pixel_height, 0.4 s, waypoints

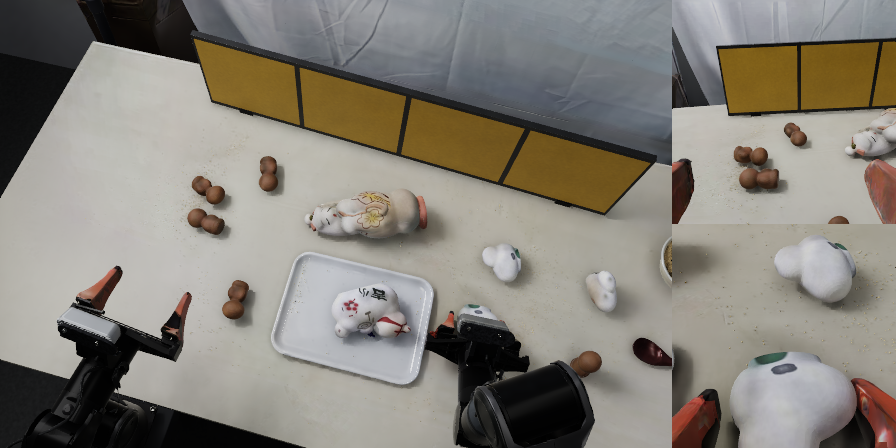R 240 961 269, 19 55 82, 97 -1 -22, 80. L -268 784 271, 34 13 93, 94 5 -35, 100. Camera 985, 0 90 43, 100 0 0

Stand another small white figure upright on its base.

R476323025500500500491 L149289201
